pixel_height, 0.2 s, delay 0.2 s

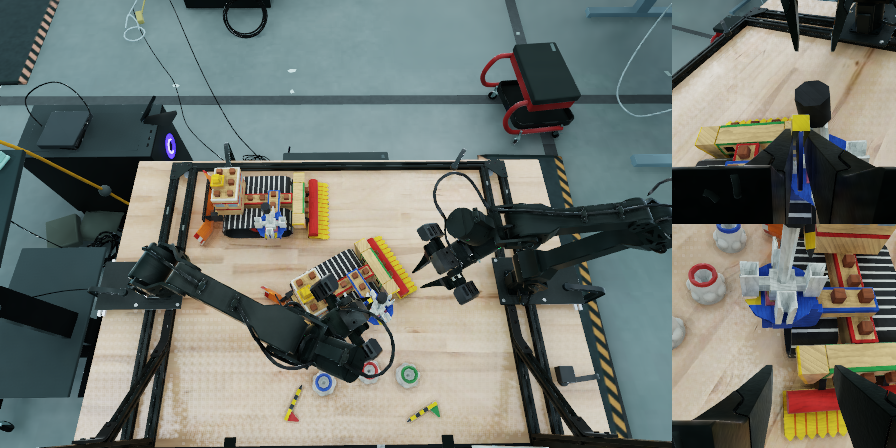R 191 837 273, -64 73 -23, -44 -10 89, 33. L 66 809 211, 64 49 58, 56 21 -80, 7. Camera 1016, 0 90 43, 100 0 0

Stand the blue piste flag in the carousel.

R421278179500500500501 L366305213485501504493
